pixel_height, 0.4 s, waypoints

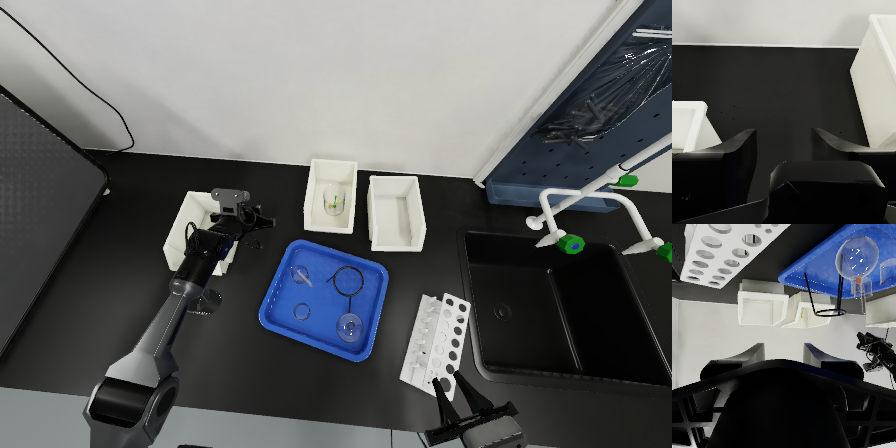R 221 557 -59, -23 42 88, -97 0 -25, 39. L -235 610 352, 9 59 80, 100 -3 -9, 37. Camera 776, 1 89 45, 100 -1 0

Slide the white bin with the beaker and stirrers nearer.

R449383220499500500501 L272198170514499499501
